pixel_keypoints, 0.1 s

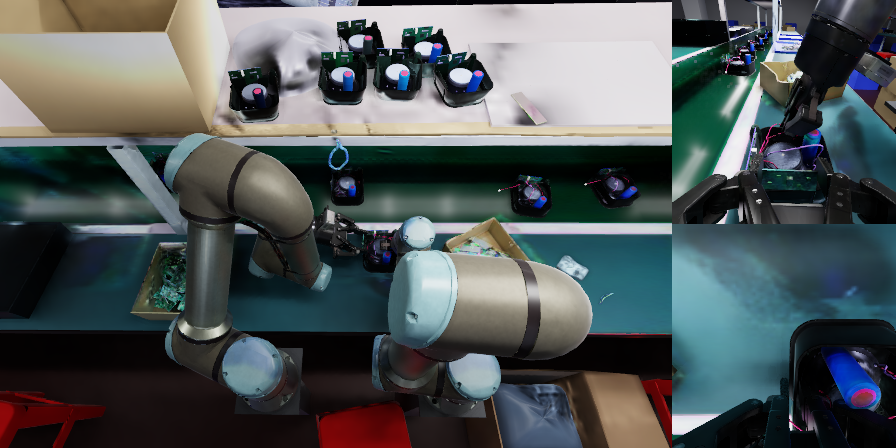R 191 74 1115, 2 17 98, -100 -1 2, 13. L 82 53 1077, 90 24 37, -2 86 -51, 56. Camera 1038, -2 -50 -86

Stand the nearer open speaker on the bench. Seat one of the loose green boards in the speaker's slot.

R569529500569536500555536500 L492513502528543504528512500
